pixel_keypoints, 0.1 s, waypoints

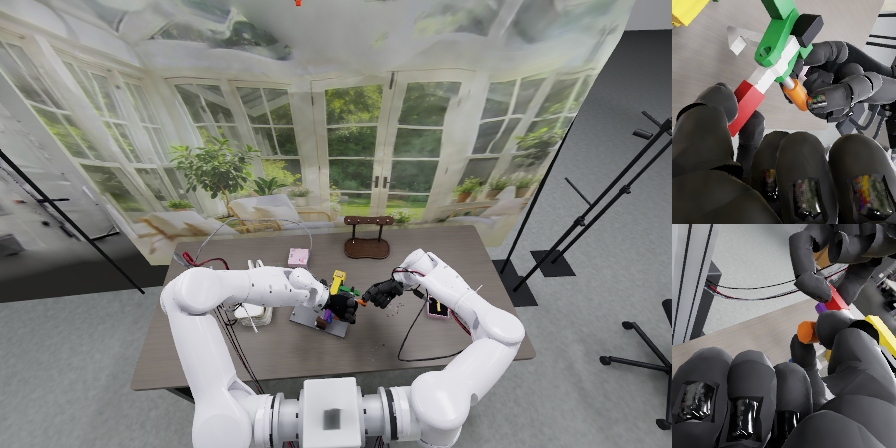R 97 280 1081, -90 22 -37, 12 -71 -70, 12, tips -12 -139 203, -1 -149 192, -10 -118 108, 4 -116 106, 15 -113 97. L 37 304 1061, 8 36 93, 96 24 -17, 13, tips -8 146 195, -1 153 180, -8 128 111, 4 125 96, 20 119 86. Camera 1268, -1 -65 -76

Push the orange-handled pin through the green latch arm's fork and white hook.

R554601501526618498527613505t500500500i500500500m500500500r500500500l500500500 L509623500513629501508627499t500500500i500500500m500500500
